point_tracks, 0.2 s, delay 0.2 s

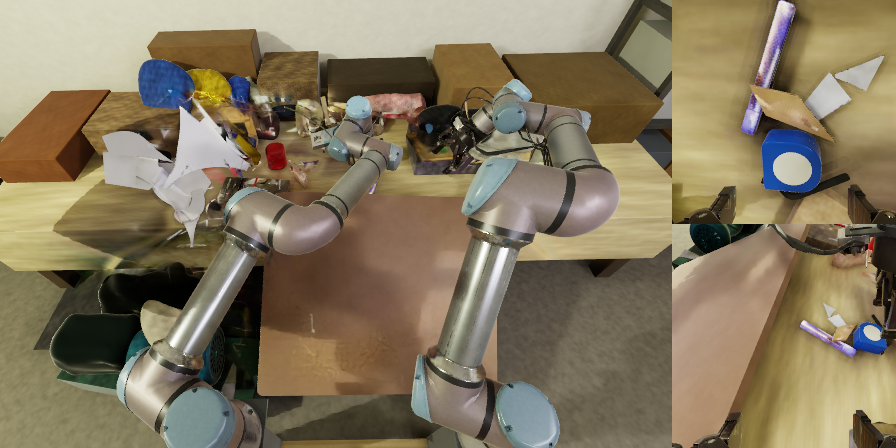R 349 -207 1136, -53 54 66, -23 -84 50, 88. L 115 -258 1304, 16 31 94, -99 9 13, 88. Camera 922, -2 -63 -78
0: (466.5, 138.1, 1.057)
1: (445.0, 175.1, 1.110)
2: (432.9, 151.5, 1.163)
10: (363.1, 141.1, 1.191)
11: (351.9, 159.4, 1.311)
12: (379.5, 156.1, 1.296)

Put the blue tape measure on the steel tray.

10: (364.6, 142.3, 1.192)
11: (354.7, 160.5, 1.309)
12: (377.3, 158.2, 1.300)
